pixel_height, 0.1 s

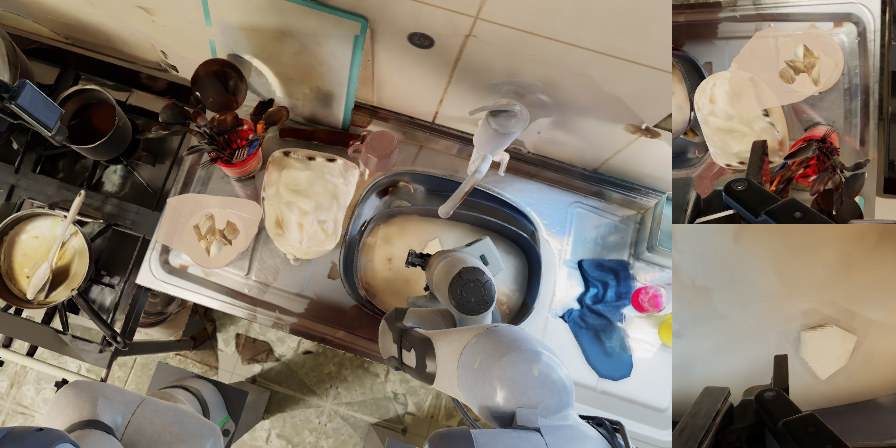R 201 1171 192, 1 96 28, -96 -7 28, 63. L -370 674 272, 19 97 -16, -93 24 30, 88. Camera 1368, 0 97 23, 100 0 0

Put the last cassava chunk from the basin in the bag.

R436256183502500499501 L035132694
